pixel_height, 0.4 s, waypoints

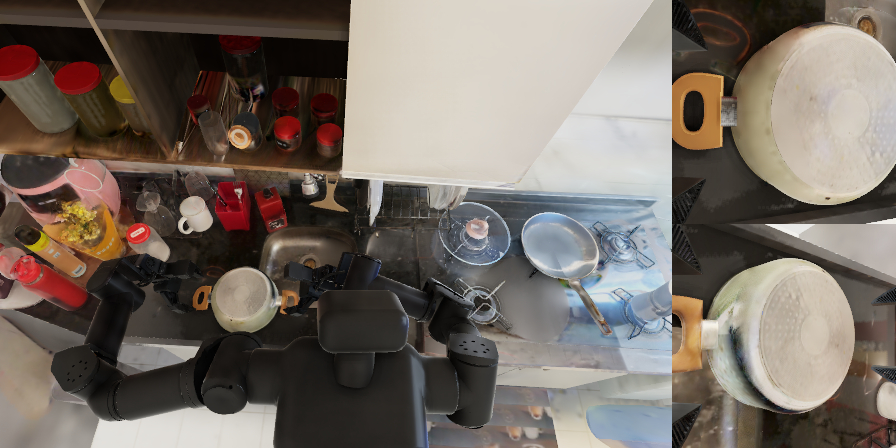R -141 1196 415, -65 76 4, 5 -1 100, 103. L -418 1206 419, 41 91 -2, -4 0 -100, 103. Camera 1271, 2 87 49, 100 -2 0

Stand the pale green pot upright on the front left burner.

R286302010499500498500 L206300005500500500500
